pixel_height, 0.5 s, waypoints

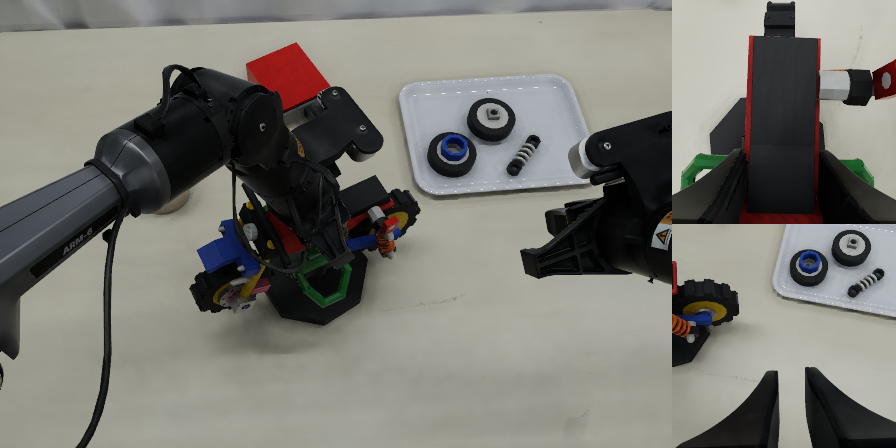R 225 488 272, -22 79 58, 93 0 36, 14. L 10 576 319, 34 93 15, 47 -3 -88, 38. Camera 737, 3 88 47, 100 -4 0

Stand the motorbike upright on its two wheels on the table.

R568218249499501500501 L325213165502500499462
